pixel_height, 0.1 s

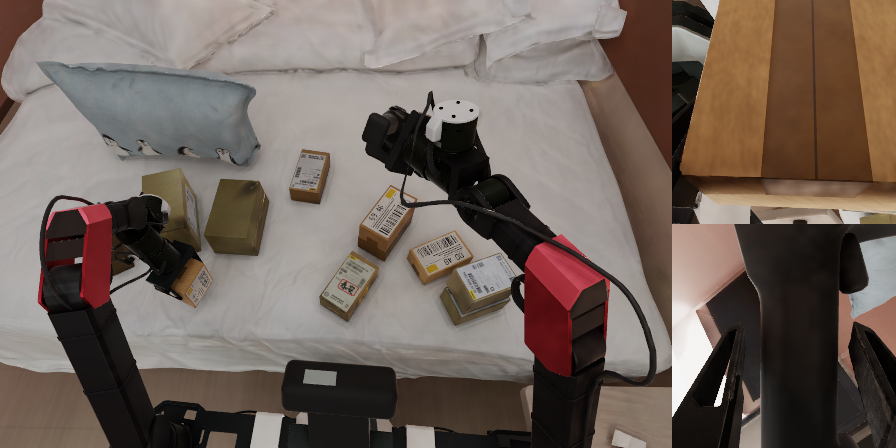R 82 488 499, -45 27 85, -40 79 -47, 44. L -347 802 343, 21 98 -6, 40 -2 92, 78. Camera 919, -2 85 52, 100 2 0

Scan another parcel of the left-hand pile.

R388126431500500500456 L202278102493496489460
